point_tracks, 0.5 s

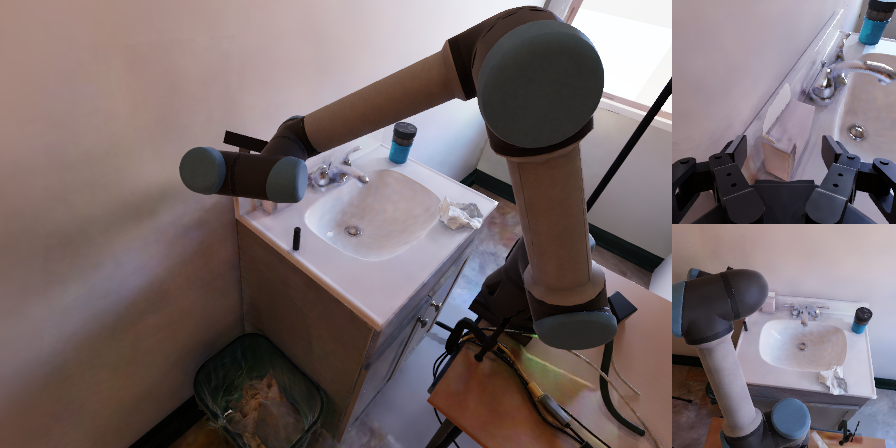R -166 -108 857, 17 -8 98, 95 28 -14, 67. Camera 626, 12 -75 -65
0: (245.4, 175.9, 0.739)
1: (249.6, 173.9, 0.863)
2: (283.3, 183.4, 0.851)

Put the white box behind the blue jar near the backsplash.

0: (251.0, 179.1, 0.774)
1: (254.4, 176.8, 0.898)
2: (286.9, 185.7, 0.886)
